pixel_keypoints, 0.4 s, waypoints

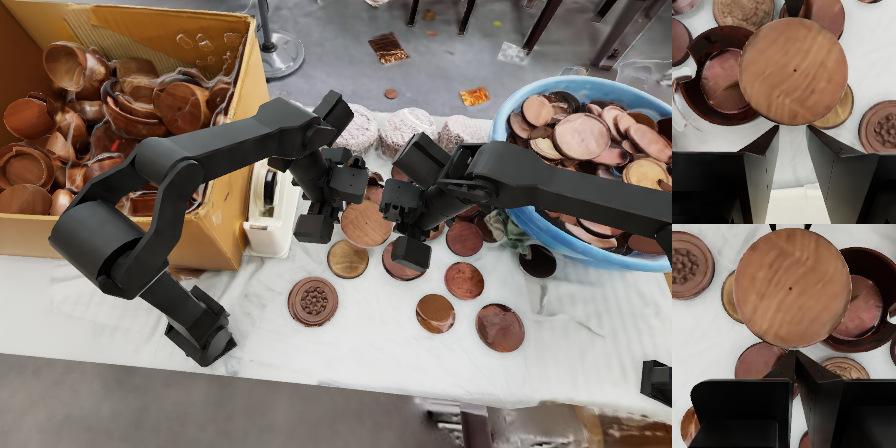R 119 10 641, -34 33 88, 27 -86 42, 0. L 2 -19 647, 32 49 81, -23 87 -43, 23. Camera 657, 1 -44 -90

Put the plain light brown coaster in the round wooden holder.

R602450524562494519564480519 L484408528503481522510450524
